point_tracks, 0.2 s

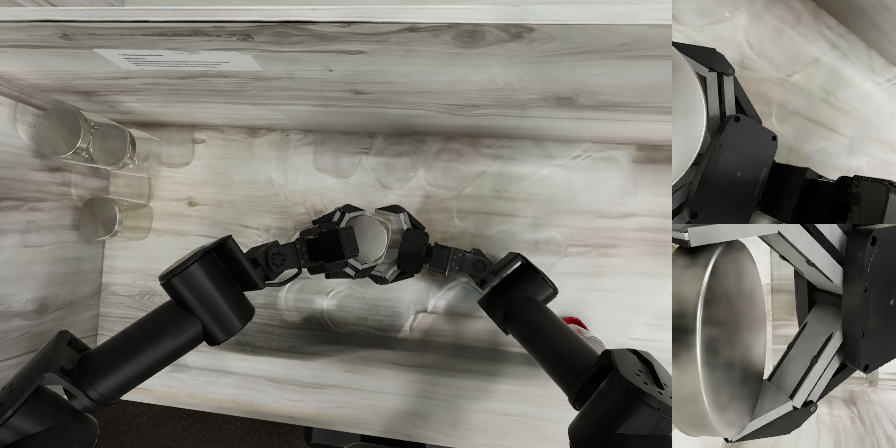R 50 27 786, -95 -22 22, 23 -97 -1, 107. L 56 25 737, 78 -16 61, 23 97 -5, 85. Camera 842, -14 -2 -99
0: (425.2, 253.5, 0.760)
1: (354.6, 270.8, 0.787)
2: (369.7, 205.9, 0.785)
10: (312.4, 251.4, 0.665)
11: (374.3, 266.9, 0.735)
12: (360.2, 209.5, 0.740)

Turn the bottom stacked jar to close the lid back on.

0: (440.3, 257.1, 0.735)
1: (367.7, 273.7, 0.772)
2: (383.8, 207.8, 0.770)
10: (312.4, 251.4, 0.665)
11: (371.5, 255.4, 0.736)
12: (363.0, 220.8, 0.739)
